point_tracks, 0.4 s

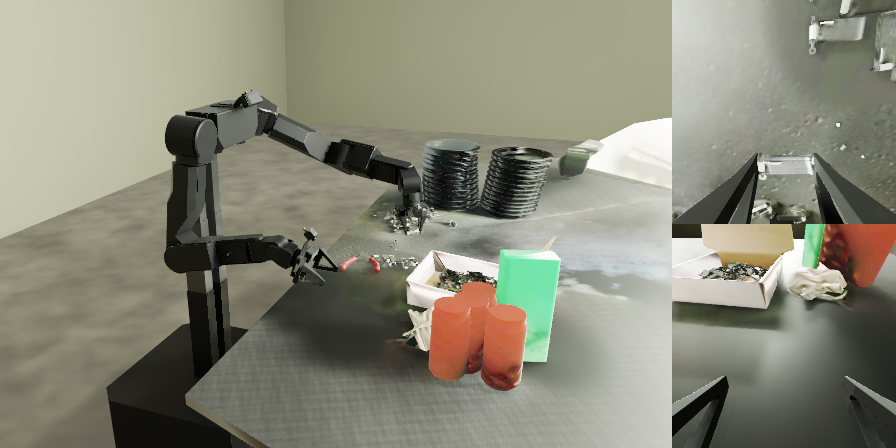R -24 144 1688, 87 45 -19, -35 31 -89, 99. L 265 23 2045, 9 96 26, -99 12 -8, 46. Camera 787, 0 -94 -34
0: (291.3, 255.4, 1.711)
1: (334.9, 266.9, 1.741)
2: (319.7, 282.9, 1.636)
10: (410.9, 196.9, 2.013)
11: (403.5, 231.9, 2.042)
12: (422.2, 229.7, 2.047)

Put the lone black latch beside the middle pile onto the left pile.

10: (415.7, 193.0, 2.068)
11: (413.4, 227.6, 2.088)
12: (425.5, 224.4, 2.106)
